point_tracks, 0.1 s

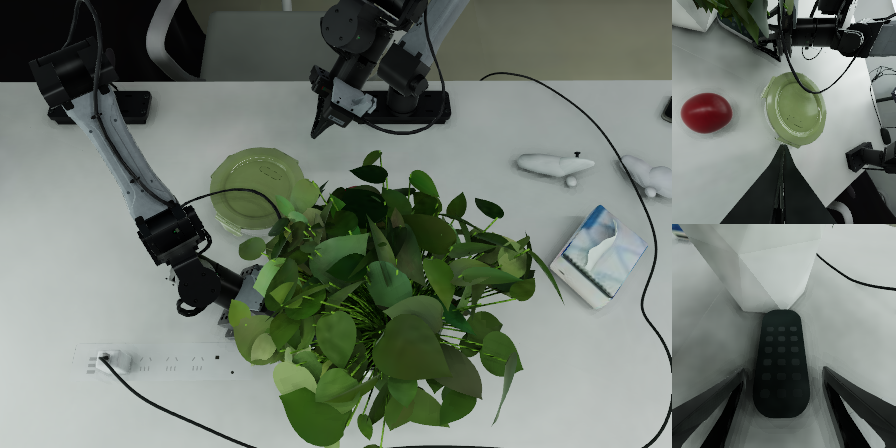R -89 156 833, 78 50 38, -32 84 -44, 79. L -32 -157 841, -50 76 40, -85 -36 -38, 0. Camera 834, 1 -46 -89
0: (219.8, 285.2, 0.787)
1: (293.2, 291.1, 0.855)
2: (271.0, 346.3, 0.811)
10: (354.1, 66.6, 0.793)
11: (311.8, 127.9, 0.838)
12: (322.1, 133.0, 0.845)

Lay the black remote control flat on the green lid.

0: (224.7, 288.5, 0.796)
1: (297.0, 294.5, 0.864)
2: (274.0, 349.5, 0.822)
10: (354.1, 66.5, 0.793)
11: (311.9, 127.9, 0.838)
12: (322.2, 133.0, 0.845)
